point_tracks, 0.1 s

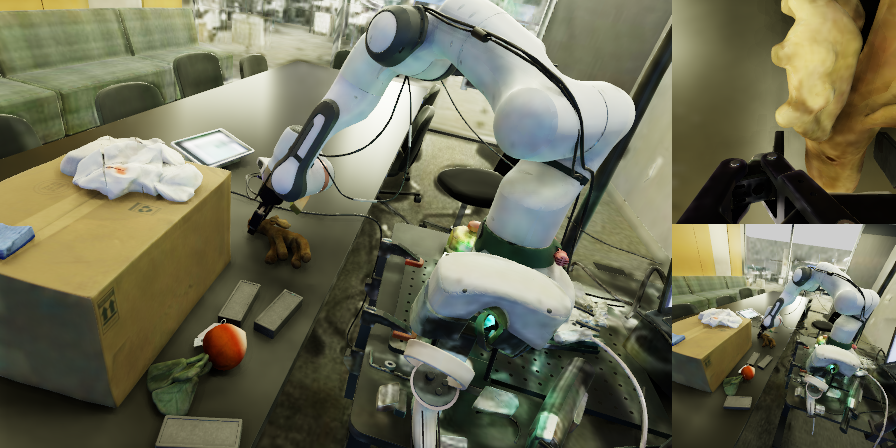R -240 8 1182, -47 71 52, -20 49 -85, 66. Camera 678, 15 -84 -52
0: (271.0, 196.4, 1.120)
1: (260.9, 219.7, 1.219)
2: (250.1, 233.9, 1.145)

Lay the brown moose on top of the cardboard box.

0: (271.0, 196.4, 1.120)
1: (260.8, 219.7, 1.218)
2: (249.9, 233.8, 1.145)
